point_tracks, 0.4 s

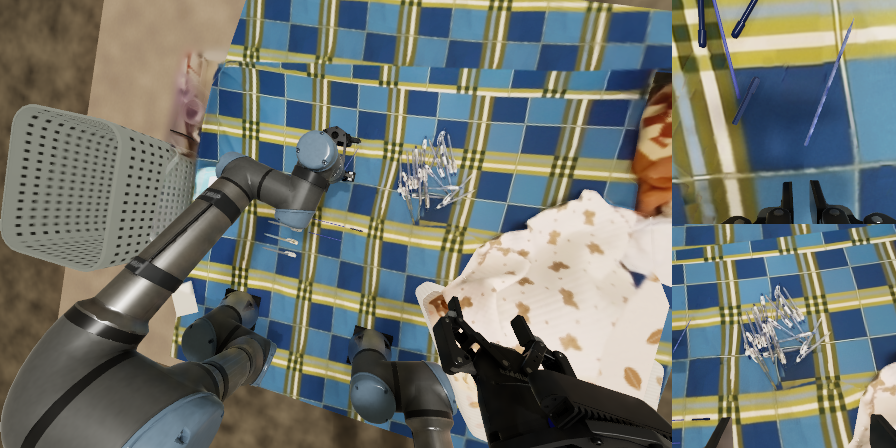R 218 124 326, 24 -53 82, 96 27 -11, 88. L 1 -153 721, 12 -5 99, 97 23 -11, 15. Camera 781, -12 5 -99
0: (519.7, 406.2, 0.228)
1: (446.8, 297.4, 0.331)
2: (521.9, 319.8, 0.320)
10: (330.8, 170.0, 0.602)
11: (341.4, 178.3, 0.720)
12: (331.1, 176.1, 0.723)

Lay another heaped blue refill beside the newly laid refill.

10: (345.8, 146.3, 0.596)
11: (353.2, 160.4, 0.714)
12: (344.3, 154.6, 0.716)
